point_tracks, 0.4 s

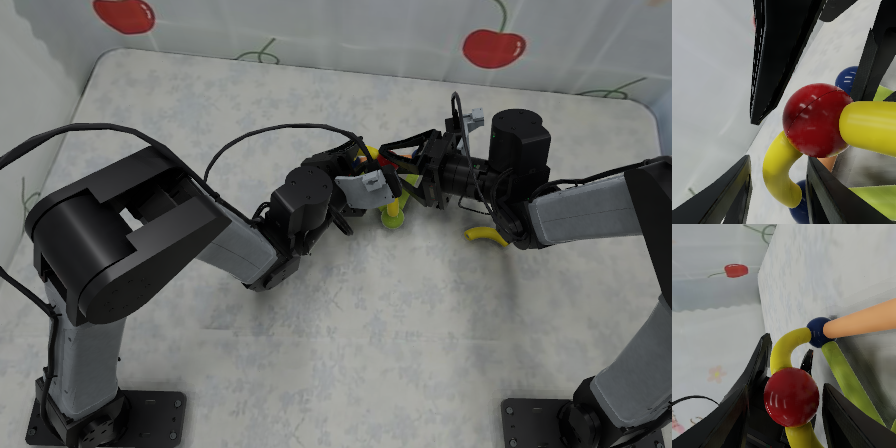R 84 -92 705, -85 -25 46, 28 52 81, 52. L 39 -108 729, 51 -68 53, 46 74 50, 40. Camera 696, -1 -40 -92
0: (472.3, 178.5, 0.650)
1: (388.1, 145.8, 0.676)
2: (396.9, 176.2, 0.734)
10: (319.8, 205.0, 0.665)
11: (369.5, 169.2, 0.744)
12: (352.6, 137.7, 0.714)

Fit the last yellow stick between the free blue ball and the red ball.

0: (497.2, 181.4, 0.629)
1: (409.4, 146.6, 0.653)
2: (416.6, 177.1, 0.712)
10: (305.8, 213.3, 0.631)
11: (360.9, 173.1, 0.706)
12: (341.2, 140.5, 0.677)
